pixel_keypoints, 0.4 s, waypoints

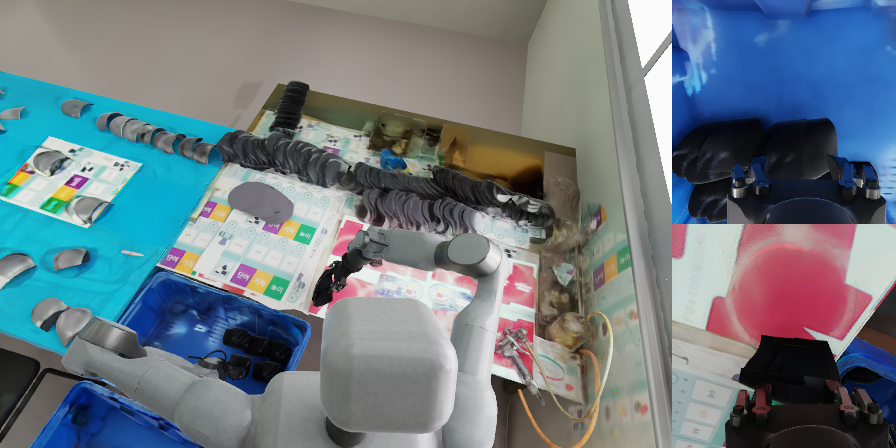R -38 218 1351, -51 52 68, 10 83 -55, 54. L -357 515 1374, 12 27 96, -94 -29 20, 65. Camera 1332, 1 -56 -83

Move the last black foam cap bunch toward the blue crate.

R499568512482586500483598518 L391718519399709515410716521
